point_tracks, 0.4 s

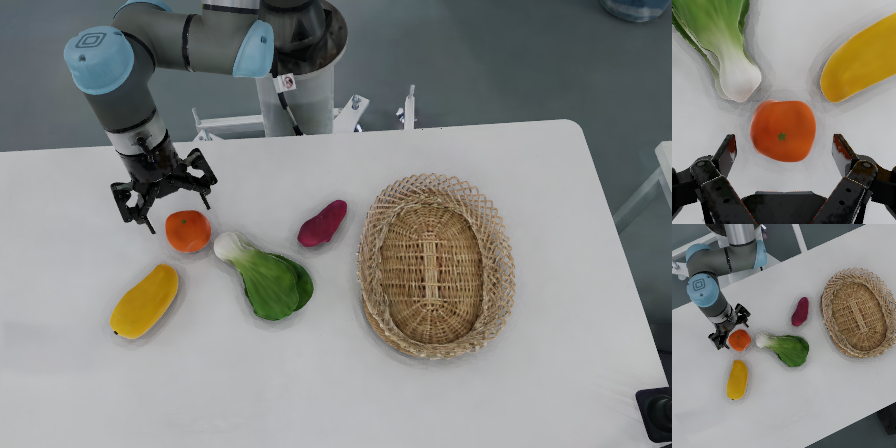R -250 -10 902, 13 66 74, -88 42 -22, 88. Camera 864, 0 -46 -89
0: (152.9, 162.6, 0.813)
1: (211.7, 204.0, 0.914)
2: (148.6, 232.1, 0.890)

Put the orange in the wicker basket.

0: (157.8, 172.2, 0.827)
1: (215.1, 211.7, 0.928)
2: (153.1, 239.6, 0.904)
